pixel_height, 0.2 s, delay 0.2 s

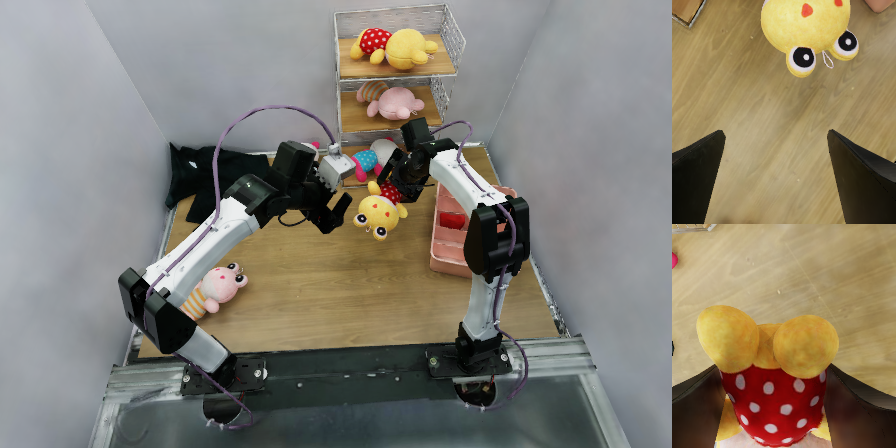R 132 771 634, -25 87 42, 81 42 -40, 69. L -31 657 492, 59 65 48, 60 5 -80, 81. Camera 935, -2 83 56, 100 3 0

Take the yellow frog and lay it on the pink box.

R410189169506489498459 L322219250487499509501
